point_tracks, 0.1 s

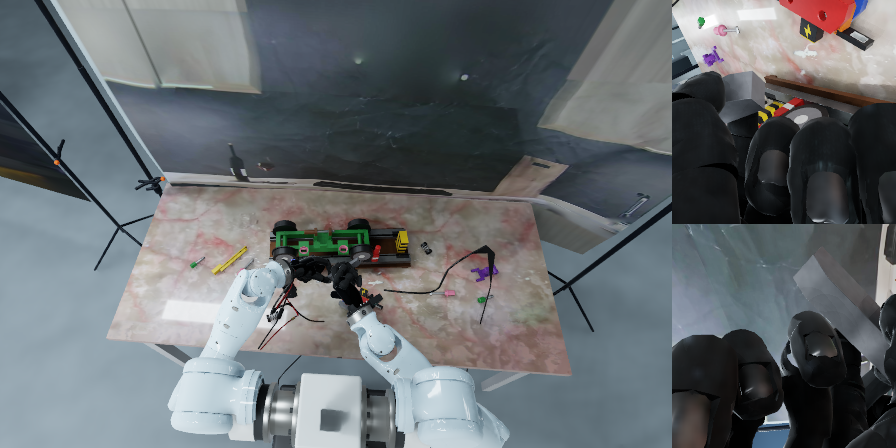R 31 135 1130, 14 -45 88, 61 74 28, 16, tips -25 -128 201, -2 -154 186, -6 -127 125, 12 -123 117, 18 -112 91. L -14 168 1154, 93 36 6, 12 -47 87, 12, tips -1 134 207, 11 145 192, 4 121 123, 13 120 110, 29 119 94. Camera 1274, 0 -54 -84
0: (341.3, 291.7, 1.025)
1: (342.5, 263.6, 1.125)
2: (349.6, 271.9, 1.135)
3: (-0.025, -0.128, 0.201)
4: (-0.002, -0.154, 0.186)
5: (-0.006, -0.127, 0.125)
6: (0.012, -0.123, 0.117)
7: (0.018, -0.112, 0.091)
10: (295.8, 263.8, 1.146)
11: (332.1, 274.3, 1.168)
12: (330.7, 280.3, 1.140)
13: (-0.001, 0.134, 0.207)
14: (0.011, 0.145, 0.192)
15: (0.004, 0.121, 0.123)
16: (0.013, 0.120, 0.110)
17: (0.029, 0.119, 0.094)

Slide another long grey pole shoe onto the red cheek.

0: (341.4, 291.6, 1.024)
1: (340.9, 261.6, 1.122)
2: (351.3, 273.7, 1.137)
3: (-0.031, -0.123, 0.202)
4: (-0.007, -0.161, 0.190)
5: (-0.007, -0.127, 0.124)
10: (296.1, 263.9, 1.146)
11: (332.1, 275.6, 1.162)
12: (331.3, 279.4, 1.144)
13: (-0.001, 0.134, 0.206)
17: (0.028, 0.119, 0.094)
